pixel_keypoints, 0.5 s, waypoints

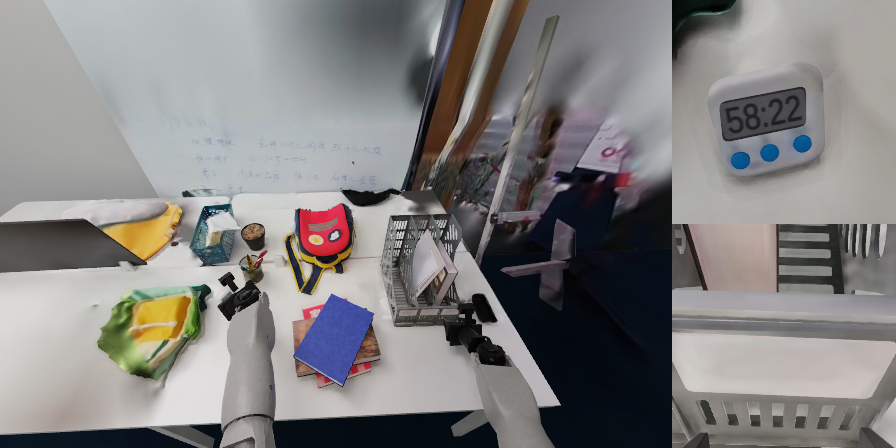R 410 344 895, -5 -12 99, 100 -5 4, 51. L -363 271 922, -56 16 81, 65 -52 55, 88. Base. Camera 913, 0 -74 -67

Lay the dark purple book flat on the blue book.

R634670508603643506626641507 L410615500414595503387628497 B500500500
